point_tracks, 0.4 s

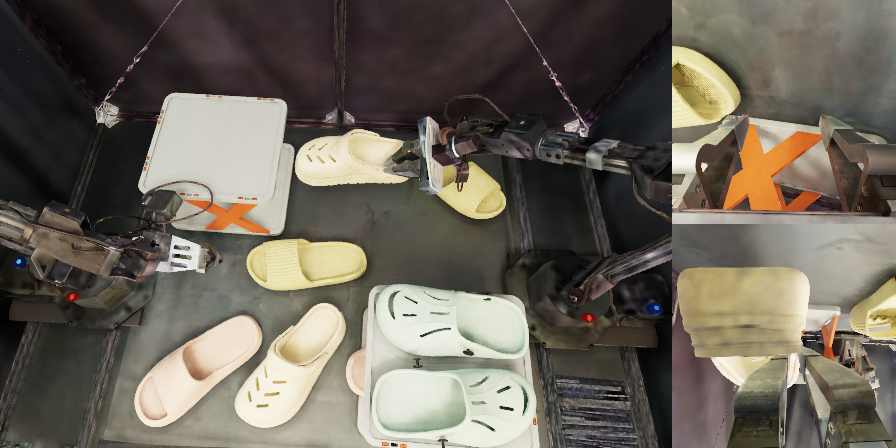R 109 -117 842, -75 17 64, -4 95 -30, 6. L -272 67 818, 34 6 94, -94 -8 35, 62. Camera 850, 0 -40 -91
0: (441.7, 151.0, 0.766)
1: (388.6, 161.7, 0.846)
2: (388.6, 173.2, 0.838)
10: (155.9, 258.3, 0.706)
11: (184.6, 255.1, 0.833)
12: (218.0, 259.3, 0.804)

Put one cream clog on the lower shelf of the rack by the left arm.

0: (390.2, 154.3, 0.792)
1: (343.1, 165.3, 0.870)
2: (342.8, 173.9, 0.865)
10: (156.0, 258.3, 0.706)
11: (184.7, 255.0, 0.832)
12: (218.1, 259.2, 0.804)
